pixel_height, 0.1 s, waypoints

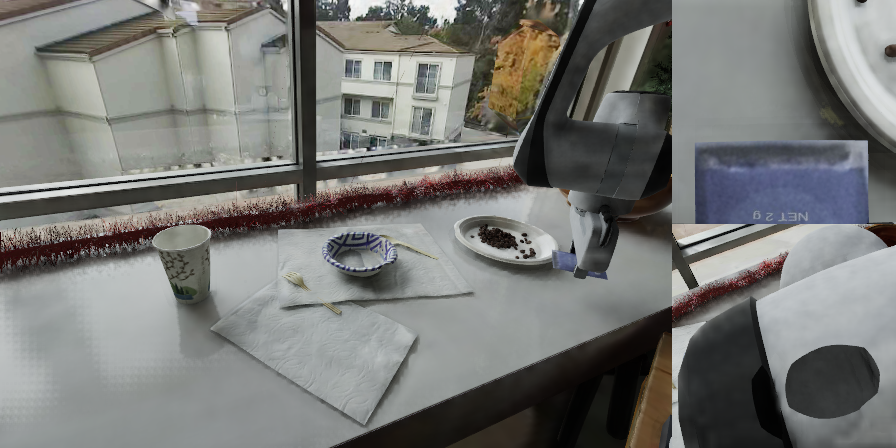R 445 337 532, 5 100 2, 45 -4 89, 64. Camera 405, 1 46 89, 100 -2 0

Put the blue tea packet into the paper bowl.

R582258087498504505495
